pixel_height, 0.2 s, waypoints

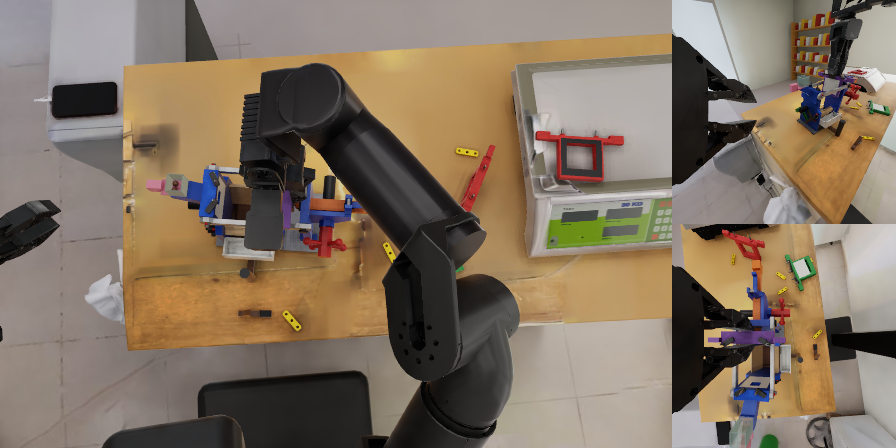R -85 901 243, 0 100 -1, -100 0 6, 25. L -453 894 204, 54 57 62, -38 82 -43, 34. Camera 1113, 0 98 21, 100 0 0

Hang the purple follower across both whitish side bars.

R284195206500500500475 L048217219500500500501
